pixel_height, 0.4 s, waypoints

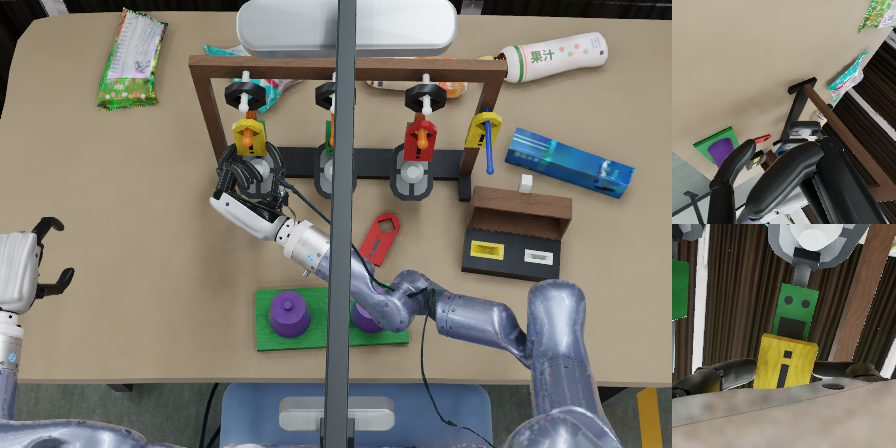R -121 1068 551, 6 5 100, -98 21 5, 43, tips -12 89 135, -25 119 152, -27 73 96, -43 81 86, -57 79 69. L -384 1102 407, 64 59 49, -15 -54 83, 54, tips 24 80 132, 44 123 147, 37 72 86, 53 78 76, 67 77 62. Camera 1278, 0 93 38, 100 0 0

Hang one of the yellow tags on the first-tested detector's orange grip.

R252149201501500500485t500500500i500500500m500500500 L063251175500500500504t500500500i500500500m500500500
